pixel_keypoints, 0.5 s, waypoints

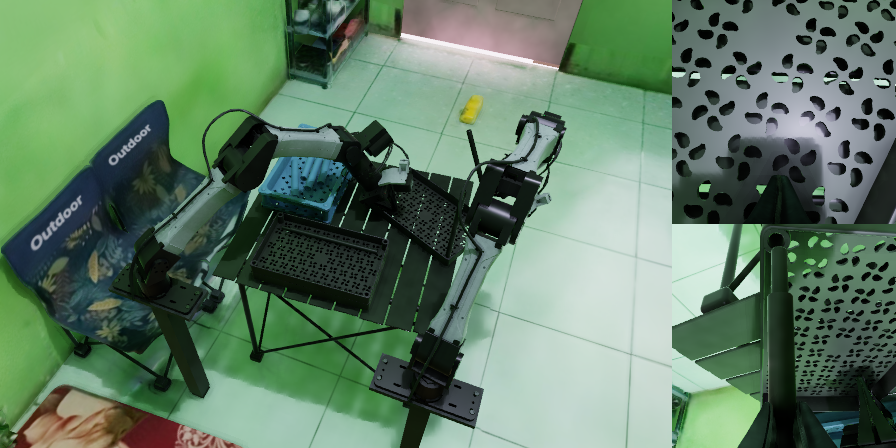R 353 -78 1275, -33 37 87, -68 54 -49, 11. L 144 -43 1383, 59 65 49, -26 72 -64, 0. Camera 1034, 0 -66 -75

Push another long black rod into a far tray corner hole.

R682414501653446499648452504 L529428503553482503555473503
